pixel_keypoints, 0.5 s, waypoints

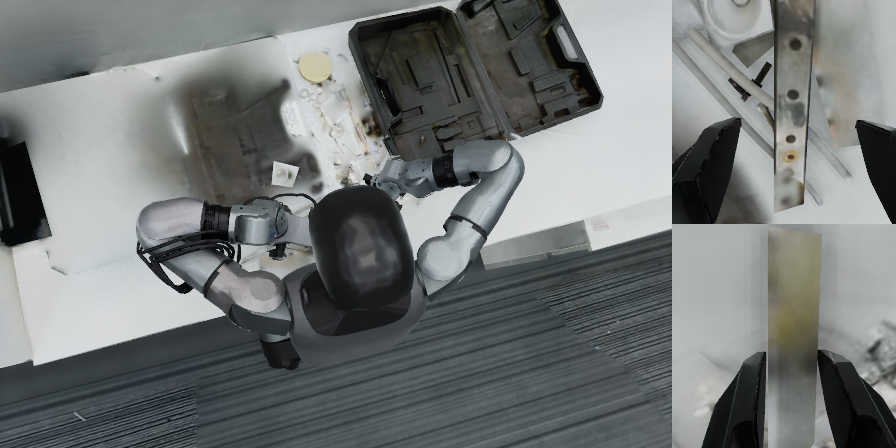R 84 -47 1053, -16 25 96, -89 -46 -3, 27. L -101 28 951, 8 24 97, -18 96 -22, 66. Camera 1023, 14 -17 -97

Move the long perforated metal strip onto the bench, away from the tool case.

R554439490551476491527456491 L451505533458547532464502526
